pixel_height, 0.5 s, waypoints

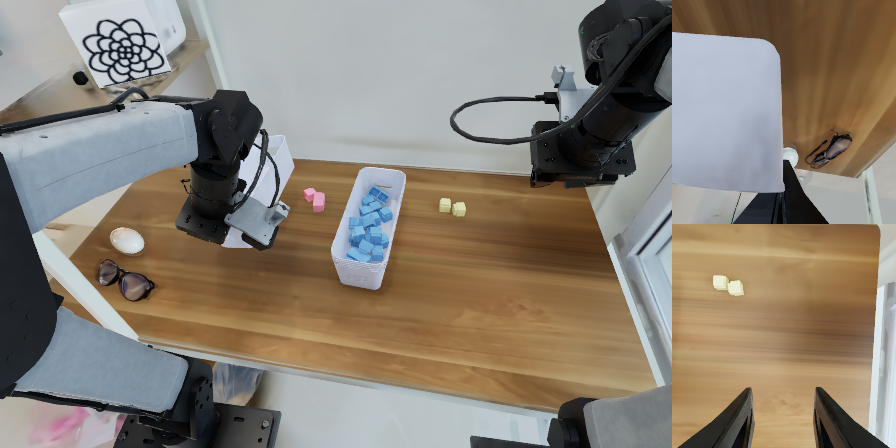R 271 354 399, 5 91 41, 99 0 -13, 40. L -229 428 410, -37 88 29, -25 20 -95, 1. Camera 550, -5 73 69, 100 7 0

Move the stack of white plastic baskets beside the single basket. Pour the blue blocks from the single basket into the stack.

R552179197500500500499 L193254068501497529499
